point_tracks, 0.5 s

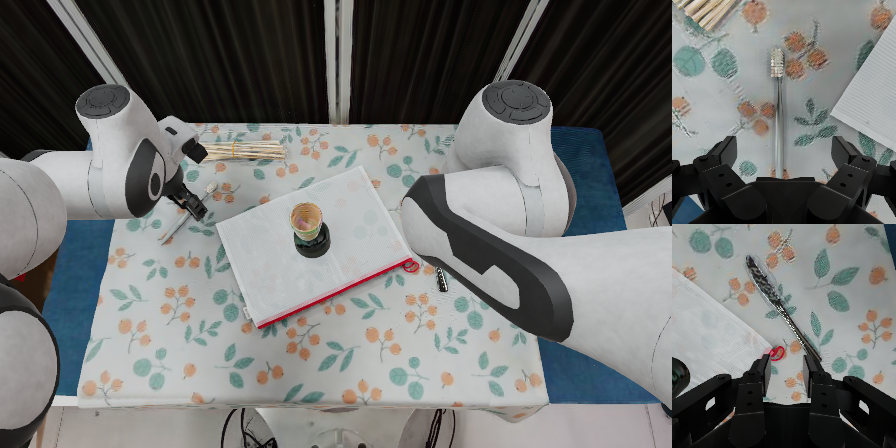R 188 -3 764, 1 38 92, 89 42 -18, 30. L -307 -41 892, 0 38 93, 80 55 -23, 85. Camera 873, 0 -38 -93
0: (464.0, 190.6, 0.653)
1: (432.5, 216.1, 0.768)
2: (459.3, 228.3, 0.759)
10: (160.9, 175.1, 0.781)
11: (202.1, 218.1, 0.880)
12: (164.2, 189.8, 0.904)

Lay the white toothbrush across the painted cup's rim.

0: (463.9, 190.7, 0.653)
1: (432.4, 216.2, 0.768)
2: (459.3, 228.4, 0.759)
10: (162.1, 178.1, 0.795)
11: (191.9, 212.4, 0.901)
12: (175.1, 199.6, 0.912)
